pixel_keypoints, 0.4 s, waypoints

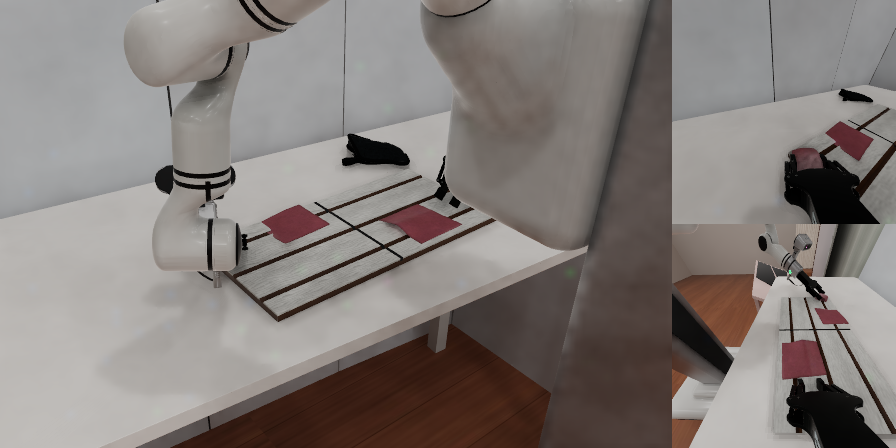R 200 -50 1147, -50 86 4, -63 -40 66, 29. L -184 32 1019, -13 3 99, 99 -6 14, 48. Camera 576, 1 -86 -51

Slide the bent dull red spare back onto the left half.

R642383499620479494595461499 L380529500402528500364532501
